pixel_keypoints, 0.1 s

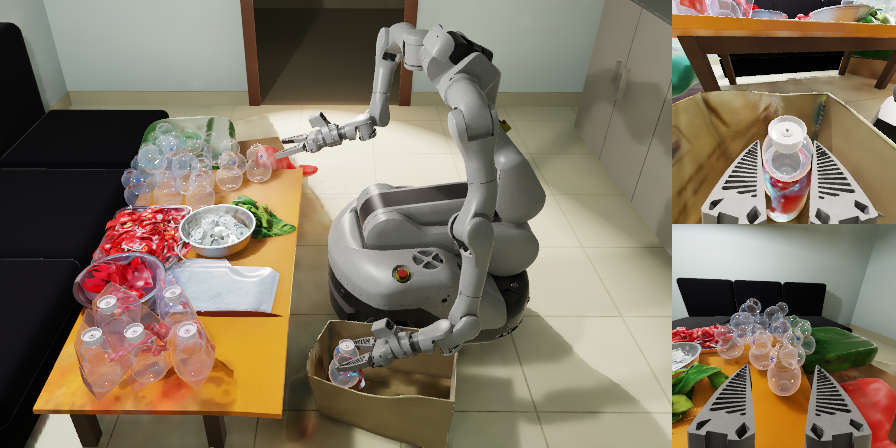R -208 -288 2248, -94 20 29, 13 -56 82, 107. L 26 407 1809, -83 28 48, 28 -54 79, 85. Camera 1470, 0 -83 -56

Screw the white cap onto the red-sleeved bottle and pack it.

R475376500442400498449375502 L542688500514676505503721495
